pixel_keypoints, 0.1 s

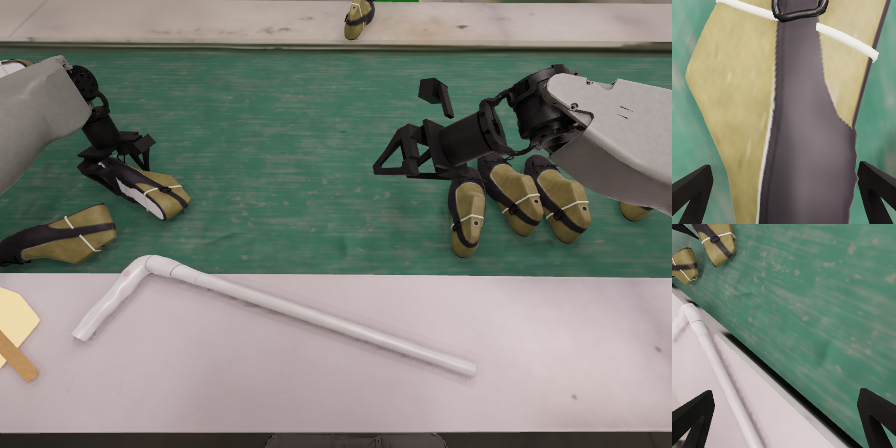R 98 -87 531, -70 24 67, 69 -1 73, 89. L -462 -102 749, 13 75 65, -29 66 -70, 89. Base. Head 0 57. Camera 565, 1 -55 -84

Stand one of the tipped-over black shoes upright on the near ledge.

R633373500540413500578425500 L267365509281458509312421504 B500500500
